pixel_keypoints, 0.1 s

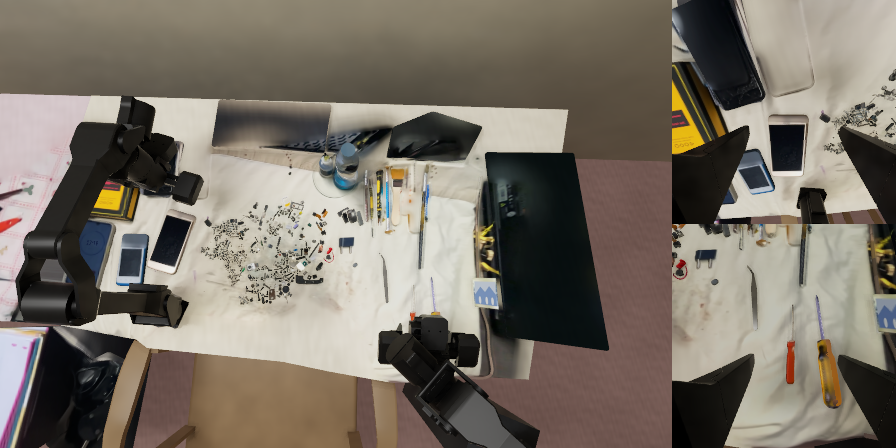R 176 219 792, 3 -29 96, 100 3 -3, 78. L -365 -74 833, 0 23 97, 96 28 -6, 85. Camera 912, 0 -20 -98

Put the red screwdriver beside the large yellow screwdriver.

R602718445561657453614660454 L308420500358461500312439500
